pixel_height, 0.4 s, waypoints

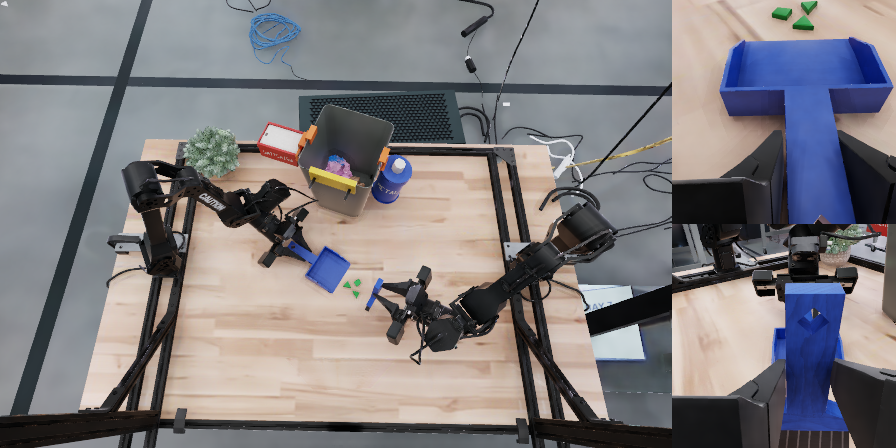R 106 914 227, -83 29 48, 51 4 86, 24. L -81 1014 351, 71 54 -45, -53 0 -85, 24. Camera 1031, 0 92 40, 100 0 0

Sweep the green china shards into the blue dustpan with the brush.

R381290118505502500476 L304254018500500500476
